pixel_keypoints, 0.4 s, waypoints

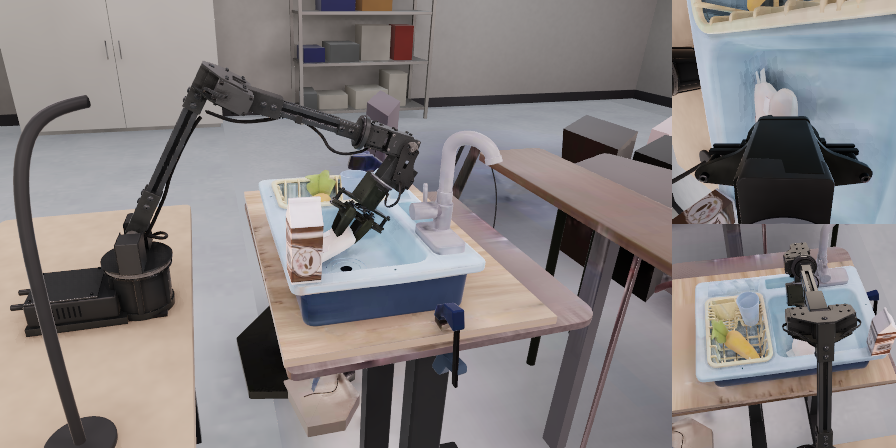R 15 12 789, -57 79 20, 78 46 43, 14. Camera 384, 1 -91 -42

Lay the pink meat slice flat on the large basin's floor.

R556422503496504498521527506
